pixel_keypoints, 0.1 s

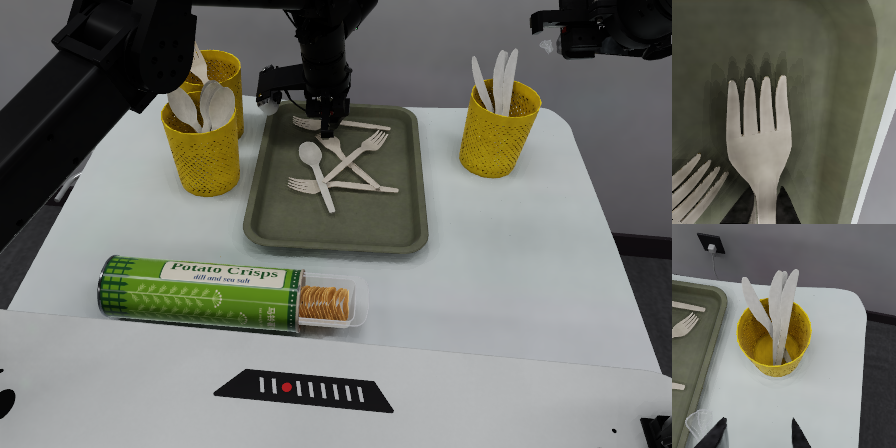R 245 -180 543, -11 -2 99, 99 -7 11, 30. L -4 -158 815, 8 46 88, 4 -89 46, 10. Camera 507, 3 -68 -73

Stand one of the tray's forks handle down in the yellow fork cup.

R824166500715237500764234501 L487224457496306463494322469
